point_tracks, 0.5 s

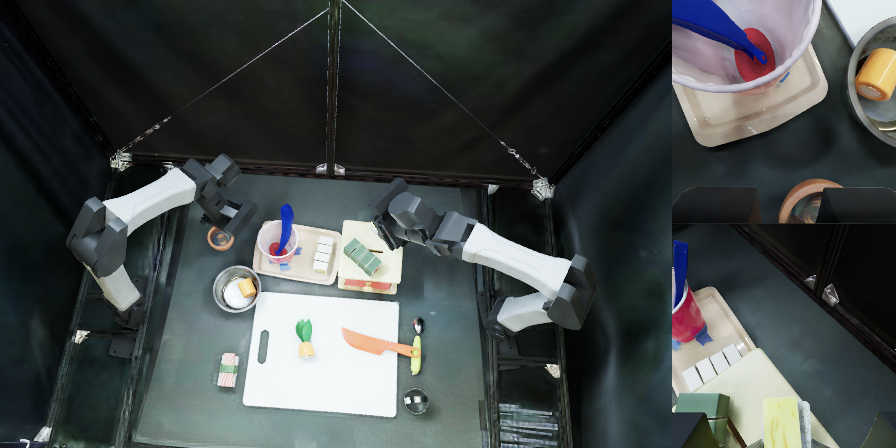R 120 18 1246, -50 -17 85, 70 -66 28, 33. L -283 9 1354, 31 56 77, -54 77 -34, 8. Camera 1324, 2 -38 -93
0: (419.0, 241.8, 1.145)
1: (379.2, 239.0, 1.239)
2: (394.2, 224.3, 1.254)
10: (202.9, 199.7, 1.262)
11: (223.1, 231.7, 1.350)
12: (229.7, 223.4, 1.359)

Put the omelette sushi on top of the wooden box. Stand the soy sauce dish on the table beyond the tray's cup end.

0: (417.6, 244.8, 1.164)
1: (380.3, 240.5, 1.260)
2: (390.8, 229.9, 1.271)
10: (205.0, 202.7, 1.284)
11: (226.4, 233.2, 1.371)
12: (231.2, 227.3, 1.377)
